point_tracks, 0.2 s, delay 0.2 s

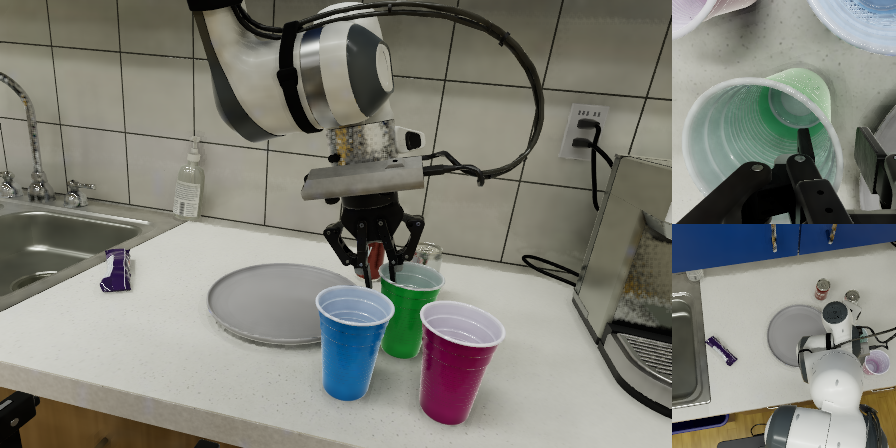R 63 81 548, 15 96 25, -97 10 22, 31. Camera 333, 9 -95 -30
0: (369.6, 198.4, 0.519)
1: (399.5, 280.7, 0.542)
2: (362.9, 283.1, 0.554)

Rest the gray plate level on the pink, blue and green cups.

0: (357.6, 154.6, 0.508)
1: (388.9, 240.3, 0.531)
2: (351.6, 243.7, 0.543)
